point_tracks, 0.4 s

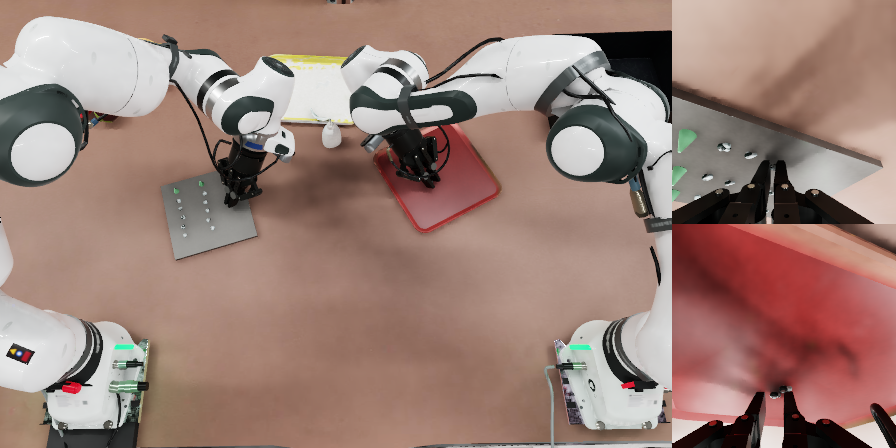R 230 -105 1133, 56 66 50, 63 -73 26, 19. L -247 -55 1111, -39 67 63, 72 65 -25, 8. Camera 1045, -1 -35 -94
0: (407.6, 142.8, 1.073)
1: (427.0, 186.0, 1.128)
2: (436.4, 174.6, 1.138)
10: (245.1, 162.0, 1.036)
11: (235.2, 204.3, 1.107)
12: (227.4, 196.8, 1.114)

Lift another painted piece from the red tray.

0: (408.0, 142.8, 1.072)
1: (429.6, 183.4, 1.129)
2: (434.5, 177.4, 1.134)
10: (244.6, 162.0, 1.033)
11: (236.9, 206.5, 1.102)
12: (224.8, 194.9, 1.113)
